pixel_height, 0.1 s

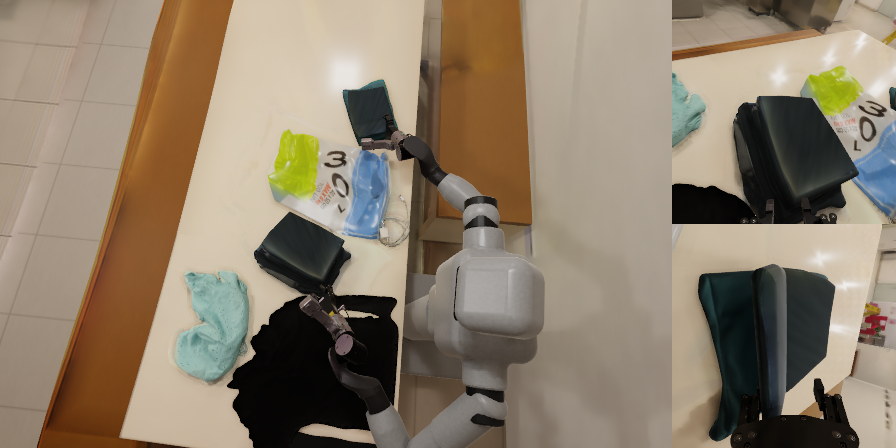R 209 1389 850, -24 57 79, -13 -82 56, 54. L -52 1259 141, -39 62 68, 71 -27 65, 32. Camera 1460, 0 96 29, 100 0 0

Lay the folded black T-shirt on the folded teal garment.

R386124071500500500501 L319293200500500500499
